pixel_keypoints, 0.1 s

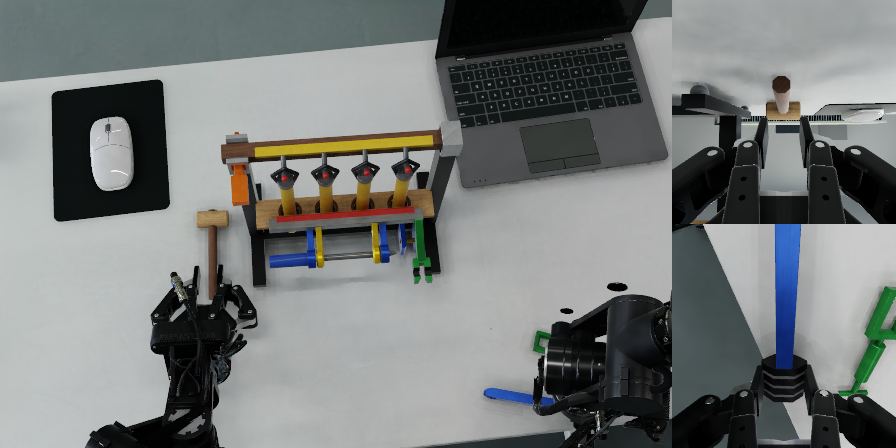R 324 240 1170, 26 36 89, 16 -93 33, 36. L -171 70 1219, -4 -66 75, -100 3 -2, 29. Camera 1212, 0 -33 -94

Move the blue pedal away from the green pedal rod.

R746750508747789512748767502 L367682502355583502394582502
